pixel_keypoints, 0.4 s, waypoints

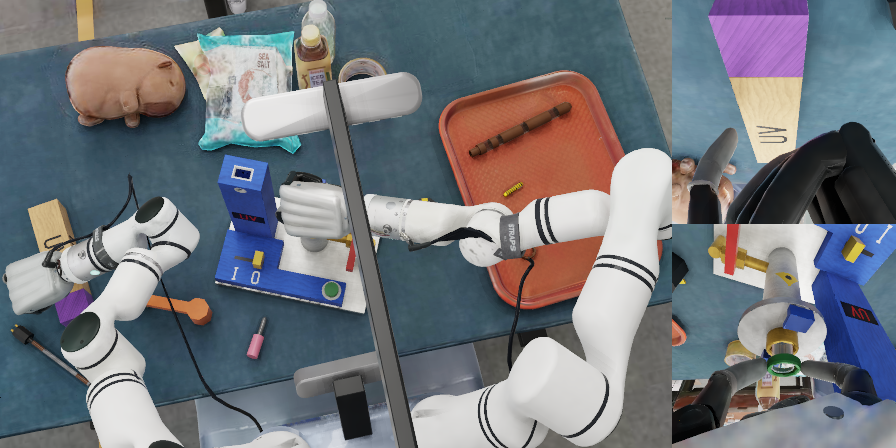R -39 -36 1281, -8 -20 98, -99 13 -6, 29, tips 2 95 125, -13 121 151, -14 79 83, -30 81 74, -49 81 77. L -472 81 1377, -18 -19 97, -93 34 -11, 76, tips 9 78 137, 25 143 148, 27 71 84, 38 79 72, 51 86 60. Camera 1417, 0 -32 -95

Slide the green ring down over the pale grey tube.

R479487503481465502468467504t500500500i500500500m500500500r500500500 L204602500185589500245557500t500500500i500499500
